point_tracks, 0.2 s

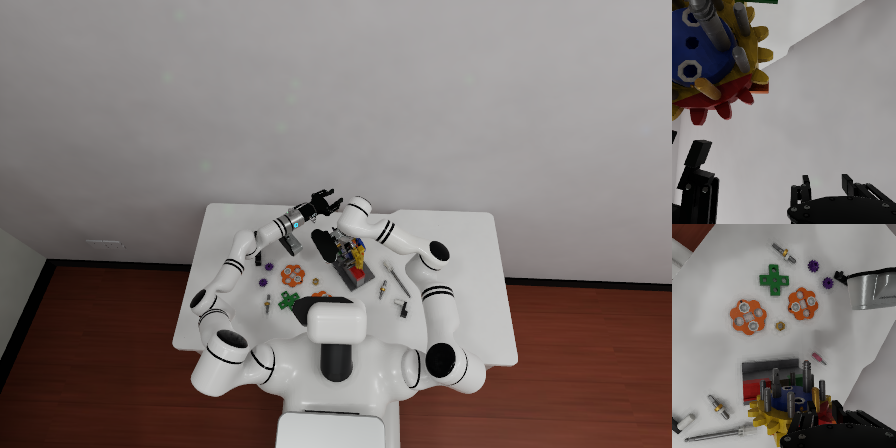R 14 58 1254, -10 25 96, -51 -84 17, 23. L -4 -88 1283, 79 -47 40, -61 -66 44, 42. Camera 1373, -2 -50 -87
0: (345.1, 233.5, 1.139)
1: (344.0, 247.9, 1.250)
2: (337.1, 236.5, 1.258)
10: (304.6, 213.8, 1.235)
11: (329.1, 191.0, 1.297)
12: (340.8, 202.9, 1.269)

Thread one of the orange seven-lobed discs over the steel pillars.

0: (345.5, 233.0, 1.135)
1: (344.3, 247.4, 1.247)
2: (337.4, 236.0, 1.254)
10: (304.6, 213.9, 1.235)
11: (329.2, 191.1, 1.296)
12: (340.7, 202.9, 1.270)
